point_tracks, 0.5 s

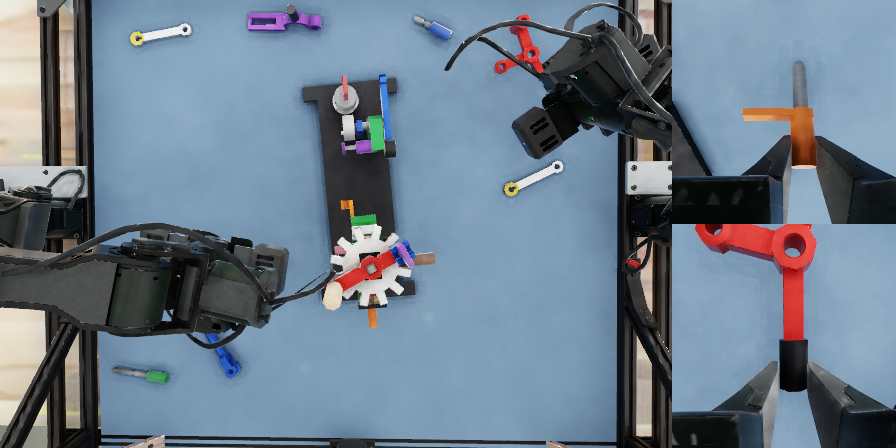R 324 -188 621, -4 -38 92, 79 -58 -21, 16. L -145 36 611, 13 -10 99, -98 -17 11, 14. Camera 697, -3 2 -100
0: (611.6, 104.3, 0.511)
1: (548.3, 101.9, 0.625)
2: (570.5, 86.1, 0.618)
10: (196.6, 265.5, 0.493)
11: (223.2, 246.9, 0.613)
12: (245.7, 251.0, 0.609)

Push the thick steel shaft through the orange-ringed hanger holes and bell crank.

0: (611.4, 104.3, 0.511)
1: (553.2, 98.5, 0.624)
2: (565.5, 89.6, 0.619)
10: (216.7, 270.1, 0.518)
11: (256.8, 241.1, 0.631)
12: (268.6, 239.3, 0.624)
